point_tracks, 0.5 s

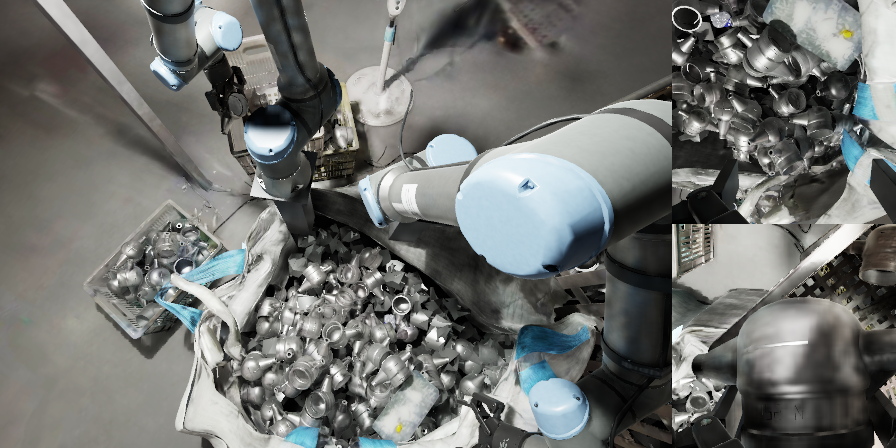R -318 -368 1035, 14 53 84, 45 -79 42, 82. L 272 443 718, -43 20 88, -15 95 -29, 88. Camera 1542, 0 -28 -96
0: (219.6, 74.2, 0.934)
1: (226.9, 119.0, 1.014)
2: (245.3, 98.6, 1.056)
10: (507.5, 446.2, 0.612)
11: (457.9, 452.2, 0.702)
12: (459.8, 397.5, 0.733)

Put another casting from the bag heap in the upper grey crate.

0: (254.1, 83.5, 1.047)
1: (257.1, 119.6, 1.133)
2: (270.8, 111.1, 1.155)
10: (507.3, 446.1, 0.612)
11: (457.9, 452.1, 0.702)
12: (459.8, 397.5, 0.733)
